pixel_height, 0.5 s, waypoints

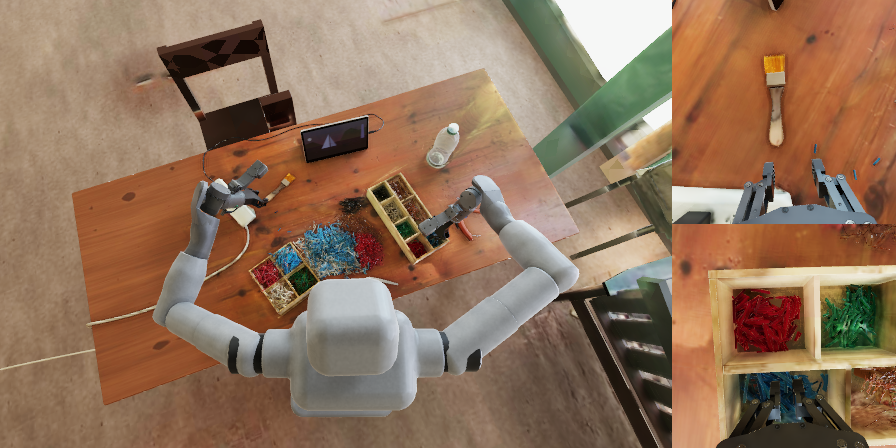R 338 1232 367, -32 93 -20, -52 0 85, 12. L -254 1159 483, 32 86 39, 77 0 -64, 37. Camera 1271, 0 95 31, 100 0 0

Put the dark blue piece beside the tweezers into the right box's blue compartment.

R433232081500500500499 L261197111500500500501
